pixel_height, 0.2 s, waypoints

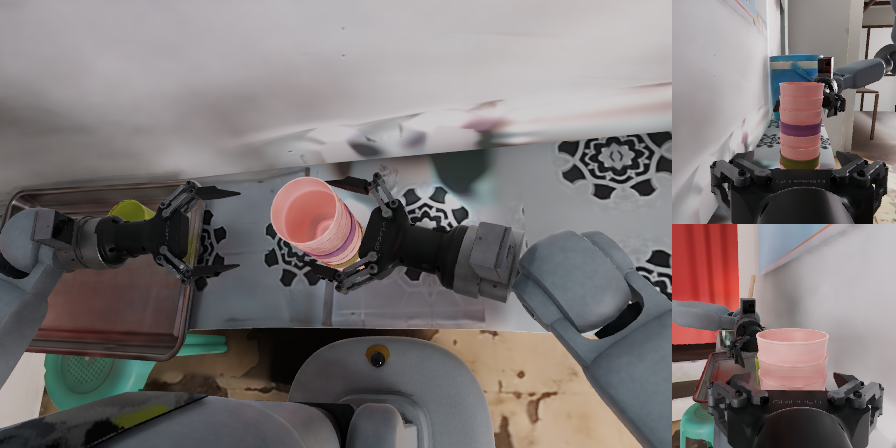R -166 485 159, -94 10 33, 34 0 94, 101. L -276 510 164, 99 13 6, 6 0 -100, 102. Camera 715, -25 92 29, 96 26 0

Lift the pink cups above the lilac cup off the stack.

R310220230500500500501 L258231209500507500501
